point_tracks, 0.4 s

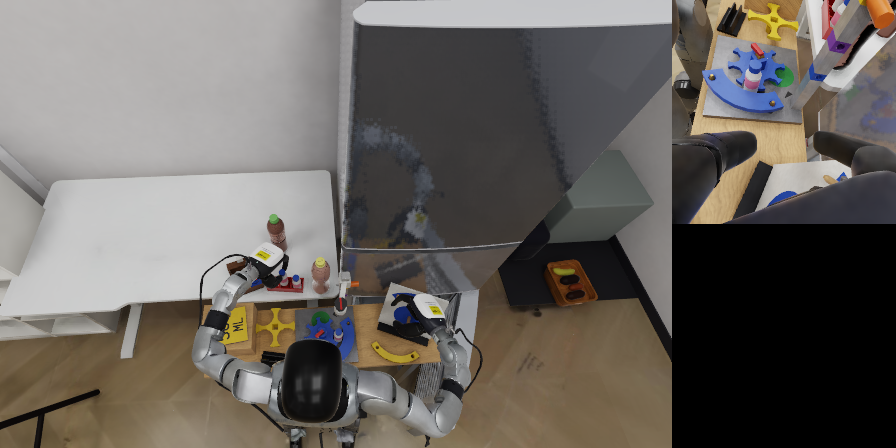R 192 288 1182, -75 21 63, -3 -96 27, 45, tips -19 93 191, -20 151 198, -18 100 111, -38 101 108, -57 105 101. L -183 169 1258, 36 49 79, 38 -85 36, 21, tips 10 102 189, 12 139 193, 12 102 112, 31 108 109, 50 113 101. Camera 1278, 2 -53 -85
0: (429.4, 311.4, 1.106)
1: (396.4, 323.9, 1.173)
2: (394.8, 303.3, 1.191)
3: (-0.019, 0.093, 0.191)
4: (-0.020, 0.151, 0.198)
5: (-0.018, 0.100, 0.111)
6: (-0.038, 0.101, 0.108)
7: (-0.057, 0.105, 0.101)
10: (264.6, 258.5, 1.163)
11: (285.2, 267.9, 1.265)
12: (280.0, 278.7, 1.250)
13: (0.010, 0.102, 0.189)
14: (0.012, 0.139, 0.193)
15: (0.012, 0.102, 0.112)
16: (0.031, 0.108, 0.109)
17: (0.050, 0.113, 0.101)

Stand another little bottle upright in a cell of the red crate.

0: (429.4, 311.4, 1.106)
1: (396.4, 324.8, 1.172)
2: (394.7, 302.4, 1.192)
4: (-0.020, 0.150, 0.198)
10: (265.7, 259.0, 1.173)
11: (284.9, 271.0, 1.271)
12: (282.5, 276.3, 1.264)
13: (0.010, 0.101, 0.189)
